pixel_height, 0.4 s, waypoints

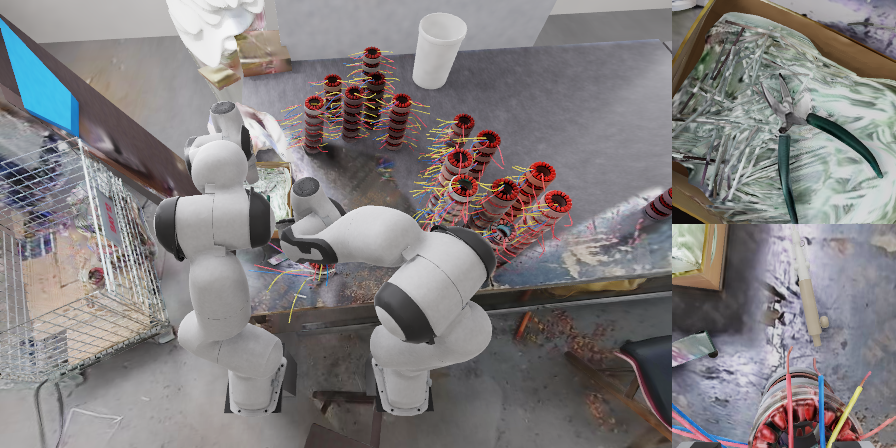R -74 1005 509, 0 100 1, 99 0 14, 44. L -313 984 757, 0 100 -1, 50 -1 -86, 37. Camera 1218, 0 88 48, 100 0 0

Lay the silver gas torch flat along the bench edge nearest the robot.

R316232133499482500501 L246170234500500500499
